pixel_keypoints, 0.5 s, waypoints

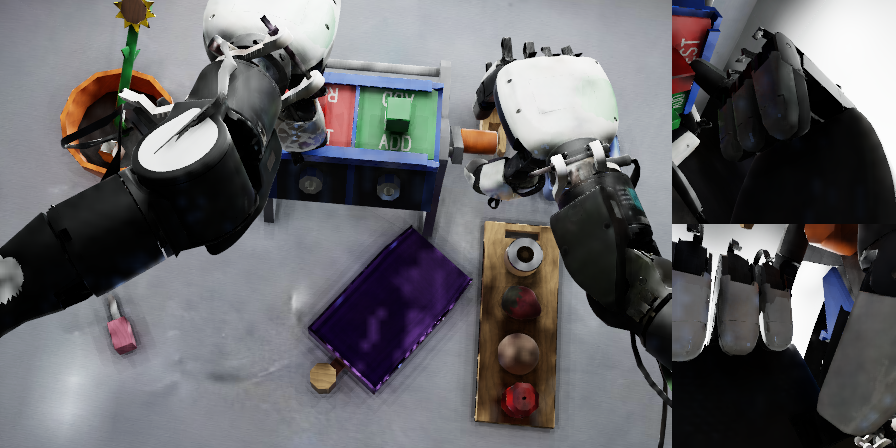R 136 -81 862, -75 -1 66, -9 99 -9, 37, tips 44 105 69, 46 42 75, 27 74 5, 40 74 -9, 51 73 -27. L -21 -98 758, 64 29 72, 9 -95 30, 18, tips 36 -95 68, 35 -49 69, 12 -75 5, 24 -76 -10, 38 -78 -26. Camera 890, 0 -27 -96

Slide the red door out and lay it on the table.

R764360500647321500642421500t500500500i500500500 L262212498383290494380323501
